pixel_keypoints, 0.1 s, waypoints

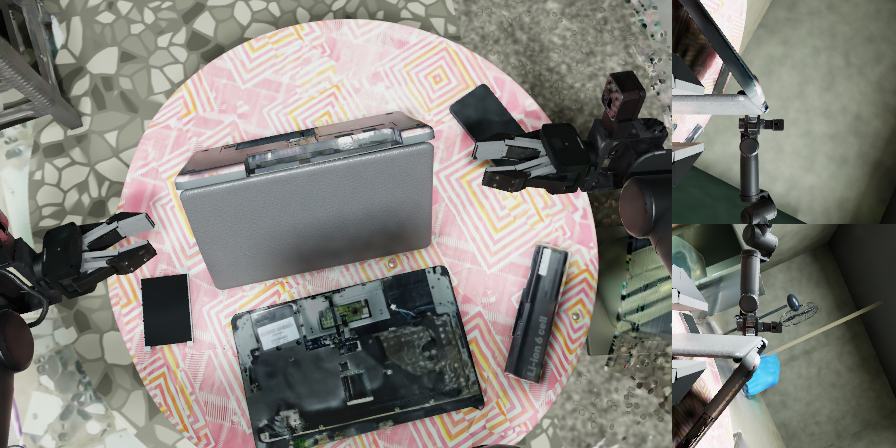R 198 -79 887, -99 8 -12, -14 -77 62, 40. L -247 16 871, 95 -32 -4, 22 75 -63, 39. Camera 1031, 0 -21 -98

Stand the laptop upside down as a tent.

R735406505656442503642390507 L221563502309547500307492504
